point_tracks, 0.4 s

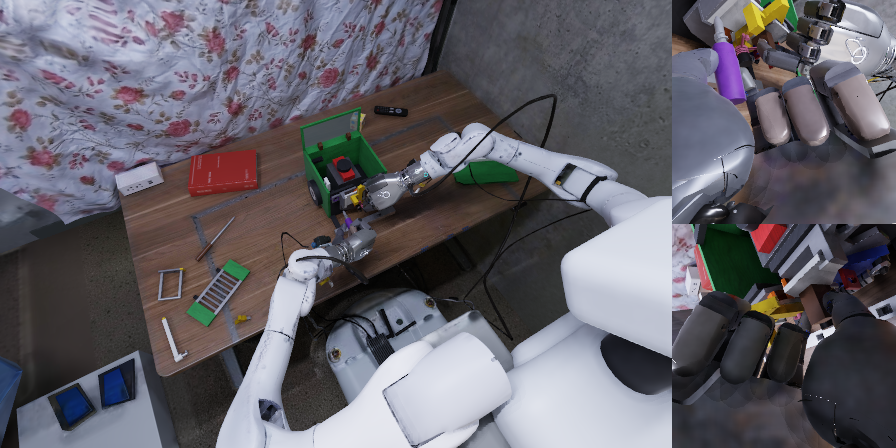R 111 -83 1041, -34 -20 92, 89 -38 25, 15, tips -59 -149 229, -60 -175 228, -25 -142 141, -5 -144 132, 11 -151 128. L 42 3 978, -17 -67 72, 98 -20 4, 20, tips -68 149 214, -69 181 218, -35 149 126, -22 154 116, -3 163 109. Camera 963, 0 -51 -86
0: (390.0, 202.9, 0.930)
1: (366.4, 199.7, 1.036)
2: (376.1, 195.6, 1.045)
3: (-0.059, -0.149, 0.229)
4: (-0.060, -0.175, 0.228)
5: (-0.025, -0.142, 0.141)
6: (-0.005, -0.144, 0.132)
7: (0.011, -0.151, 0.128)
10: (358.9, 255.1, 0.892)
11: (356.6, 223.7, 0.979)
12: (343.5, 226.4, 0.977)
13: (-0.068, 0.149, 0.214)
14: (-0.069, 0.181, 0.218)
15: (-0.035, 0.149, 0.126)
16: (-0.022, 0.154, 0.116)
17: (-0.003, 0.163, 0.109)

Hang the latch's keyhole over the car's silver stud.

0: (389.1, 203.6, 0.929)
1: (367.7, 199.6, 1.037)
2: (373.2, 197.2, 1.042)
3: (-0.059, -0.149, 0.230)
10: (358.8, 255.1, 0.892)
11: (353.3, 224.4, 0.979)
12: (346.7, 225.7, 0.978)
14: (-0.069, 0.181, 0.219)
